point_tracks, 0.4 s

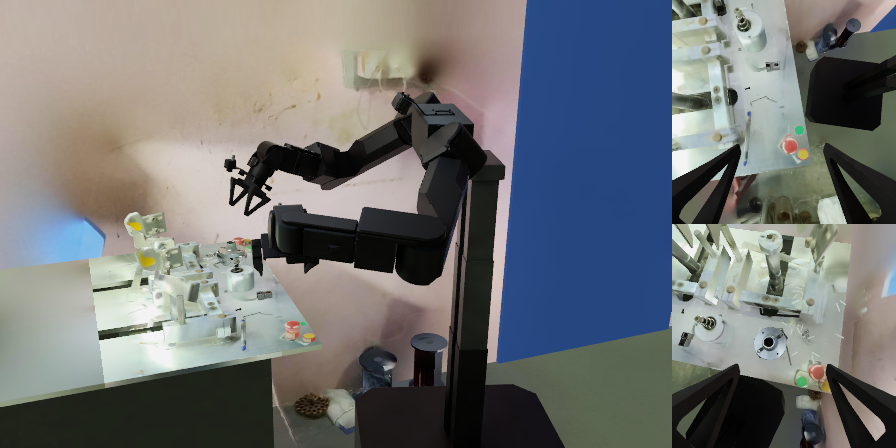R -264 -48 2048, -49 87 0, -51 -29 81, 99. L -117 101 1648, -11 66 74, 98 -5 19, 95. Base. Camera 812, 0 -94 -34
0: (261.6, 168.8, 2.048)
1: (249.3, 212.6, 1.999)
2: (231.7, 201.1, 2.096)
10: (286.8, 234.5, 1.559)
11: (308.9, 268.0, 1.659)
12: (257.5, 271.2, 1.637)
base: (0.000, 0.000, 0.000)

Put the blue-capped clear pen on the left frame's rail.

0: (261.5, 168.8, 2.048)
1: (249.2, 212.6, 1.999)
2: (231.6, 201.1, 2.096)
10: (274.0, 252.9, 1.553)
11: (287.9, 288.7, 1.647)
12: (249.7, 287.9, 1.632)
